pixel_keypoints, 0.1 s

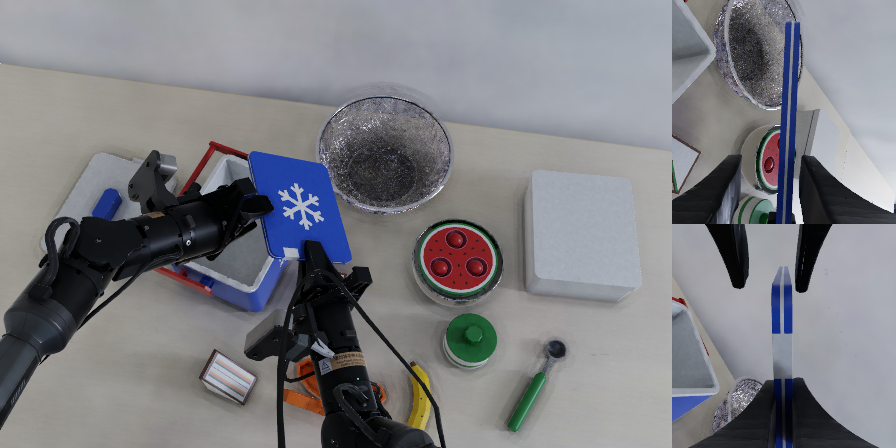R -30 37 815, -24 -86 46, 56 -50 -66, 8. L -99 -14 805, 63 -22 74, 58 -51 -64, 32. Camera 963, 0 -46 -89

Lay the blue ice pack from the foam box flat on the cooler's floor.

R499685501471552498480540505 L344507505436452501413488505
